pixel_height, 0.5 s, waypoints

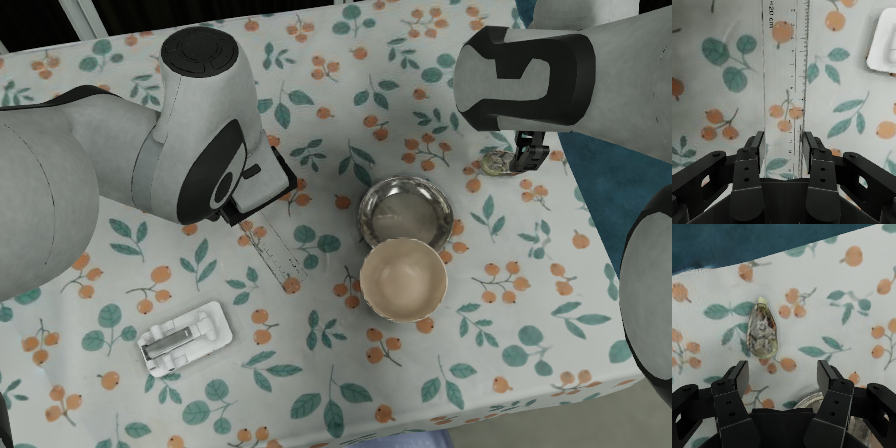R 253 752 457, 1 100 -1, -4 -1 -100, 61. L -129 779 374, -2 100 1, -82 -1 -58, 34. Camera 866, 0 91 41, 100 0 0

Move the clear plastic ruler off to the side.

R516136096501499501501 L244212065499505498466
